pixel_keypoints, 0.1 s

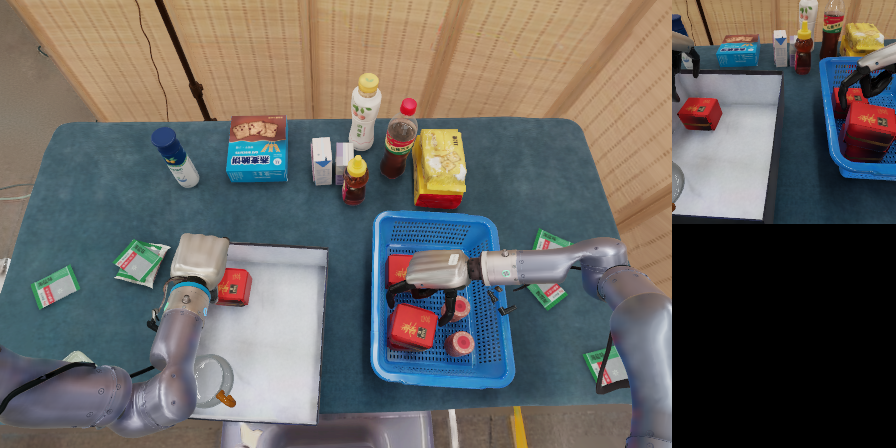R 152 166 726, -26 93 25, -94 -31 15, 86, tips -24 75 131, -35 146 135, -34 80 85, -48 80 71, -62 79 58. L -223 97 734, -4 43 90, 8 -90 43, 78, tips -5 76 134, 8 143 142, 19 78 94, 34 77 79, 51 79 68. Camera 831, 2 -42 -91

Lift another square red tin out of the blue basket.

R602545500609648499553617501i500500500 L366543498389539500377618496i500500500
